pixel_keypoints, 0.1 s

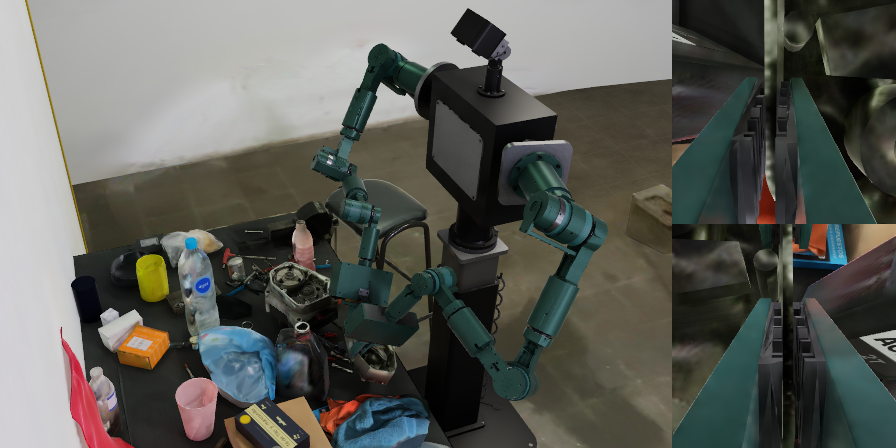R 40 268 1821, -20 98 -9, -88 -22 -42, 5. L 51 310 1777, -46 60 65, 88 21 43, 6. Camera 1391, 0 -83 -56

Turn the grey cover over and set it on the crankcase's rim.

R518570491513641490506640491 L542629492519669490513668491
